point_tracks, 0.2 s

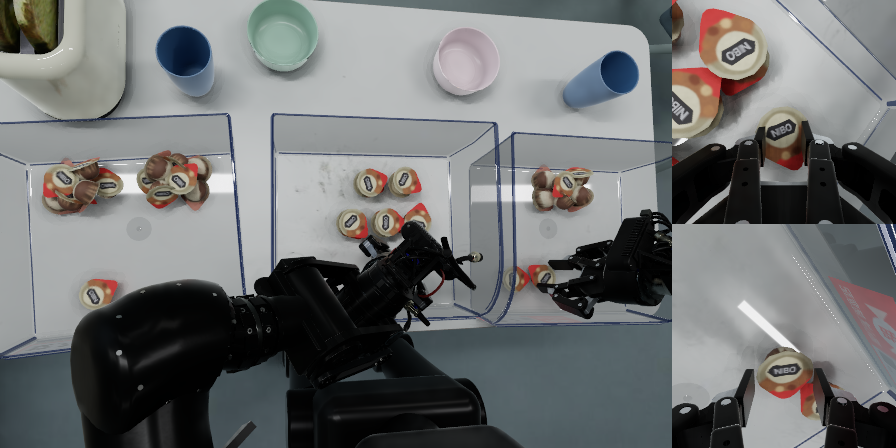R 375 92 737, -43 8 90, -58 74 -34, 49. L 110 69 708, 27 -6 96, 66 73 -14, 32. Camera 709, 16 -7 -98
0: (621.1, 278.9, 0.629)
1: (557.8, 261.2, 0.749)
2: (541.9, 291.9, 0.725)
10: (391.3, 278.1, 0.593)
11: (412.1, 276.6, 0.705)
12: (391.0, 253.6, 0.712)

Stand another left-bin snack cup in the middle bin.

0: (612.1, 279.4, 0.642)
1: (551.4, 261.8, 0.762)
2: (535.3, 292.3, 0.738)
10: (391.1, 278.1, 0.595)
11: (415.6, 280.7, 0.706)
12: (387.2, 249.8, 0.716)
